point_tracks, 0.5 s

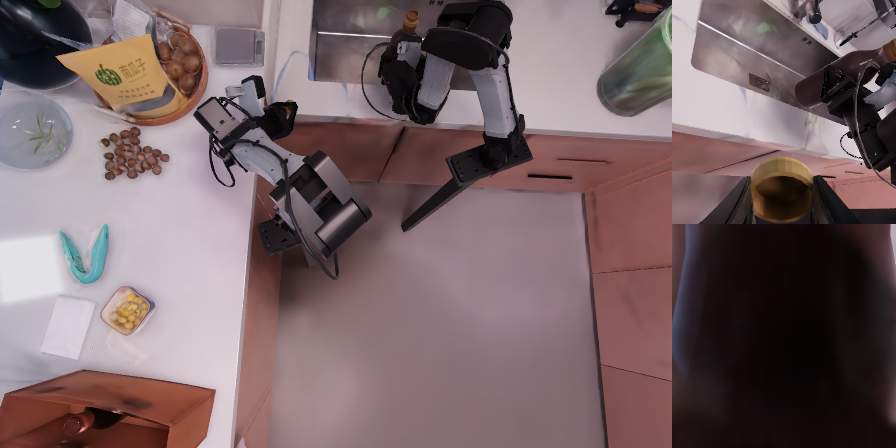R 174 -460 996, 4 -90 43, 100 5 0, 72. L -109 -258 834, 47 -64 61, 76 -6 -65, 30. Camera 1036, 4 -19 -98
0: (402.7, 85.3, 0.944)
1: (384.0, 51.5, 0.995)
2: (418.2, 53.1, 0.996)
10: (255.3, 135.2, 0.761)
11: (295.2, 106.1, 0.818)
12: (280.1, 112.0, 0.850)

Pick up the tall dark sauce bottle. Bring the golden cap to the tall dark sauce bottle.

0: (378.7, 91.3, 0.927)
1: (359.4, 55.5, 0.966)
2: (378.5, 54.3, 0.973)
10: (269.7, 111.5, 0.755)
11: (313.8, 82.6, 0.793)
12: (308.5, 83.3, 0.809)
